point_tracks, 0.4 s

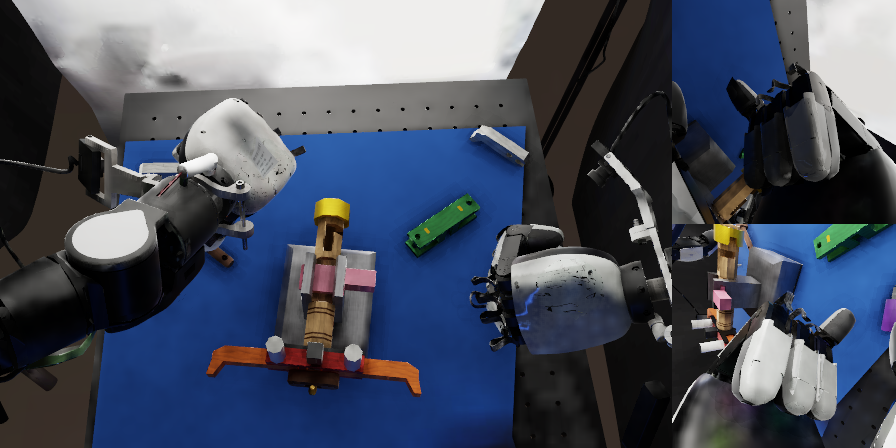R 182 46 685, -5 30 95, 96 -25 13, 27, tips 47 100 66, 49 47 72, 27 75 4, 40 74 -11, 54 71 -26. L -120 -18 698, 8 51 86, 60 -71 36, 36, tips 29 -106 72, 29 -46 76, 13 -73 13, 26 -76 -3, 41 -77 -15. Camera 684, 0 -46 -89
0: (563.4, 236.4, 0.571)
1: (497.6, 276.9, 0.682)
2: (541.7, 264.6, 0.688)
3: (0.047, 0.100, 0.066)
4: (0.049, 0.047, 0.072)
5: (0.027, 0.075, 0.004)
6: (0.040, 0.074, -0.011)
7: (0.054, 0.071, -0.026)
10: (185.3, 132.3, 0.596)
11: (235.7, 187.1, 0.709)
12: (198.4, 226.2, 0.688)
13: (0.029, -0.106, 0.072)
14: (0.029, -0.046, 0.076)
15: (0.013, -0.073, 0.013)
16: (0.026, -0.076, -0.003)
17: (0.041, -0.077, -0.015)

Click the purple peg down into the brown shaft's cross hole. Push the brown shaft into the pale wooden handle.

0: (563.7, 236.2, 0.570)
1: (495.2, 277.5, 0.682)
2: (544.7, 263.6, 0.688)
10: (152.8, 151.9, 0.614)
11: (208.2, 204.9, 0.725)
12: (172.7, 241.2, 0.706)
13: (0.029, -0.107, 0.072)
14: (0.029, -0.045, 0.076)
